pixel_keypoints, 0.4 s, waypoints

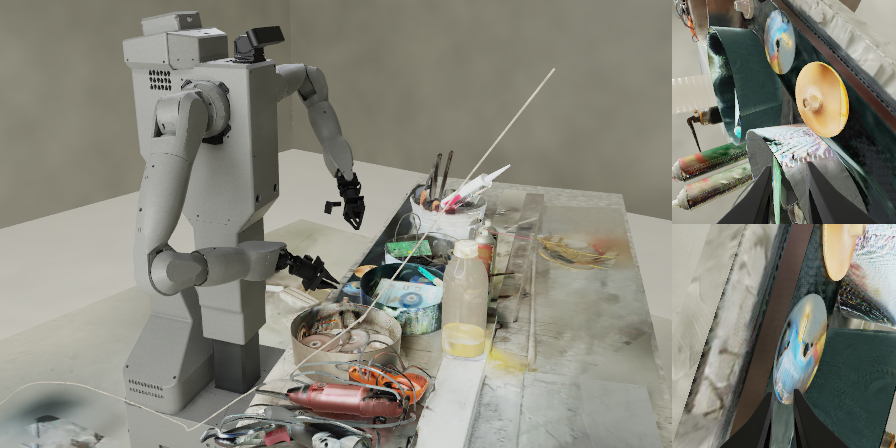R -2 190 1995, 82 43 38, 52 -84 -17, 13. L 75 4 2198, 15 78 -61, -9 62 78, 21. Camera 907, 0 -94 -34

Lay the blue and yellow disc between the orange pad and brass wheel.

R458539477488571477494554477 L516463500521508502522495498
